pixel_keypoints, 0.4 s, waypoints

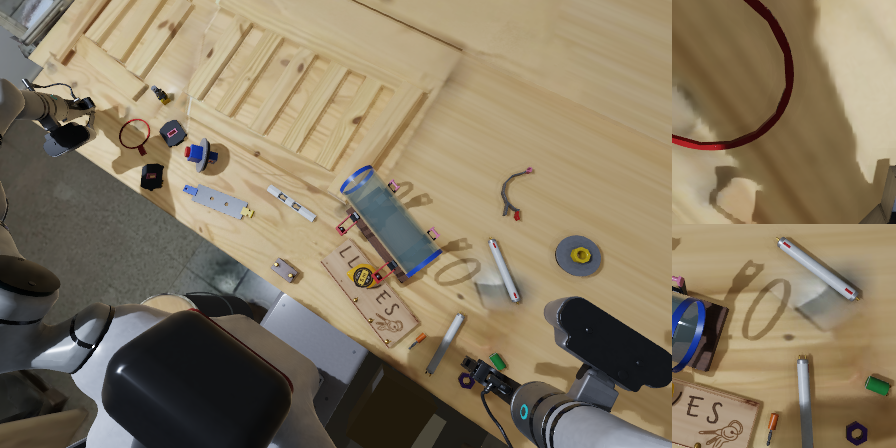R 214 214 476, 8 20 98, 82 54 -18, 51. L -640 -293 889, -13 -26 96, -89 46 0, 3. Camera 763, -10 -20 -97

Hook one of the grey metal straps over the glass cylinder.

R668733486610681480631705504 L216321448250329457255325455
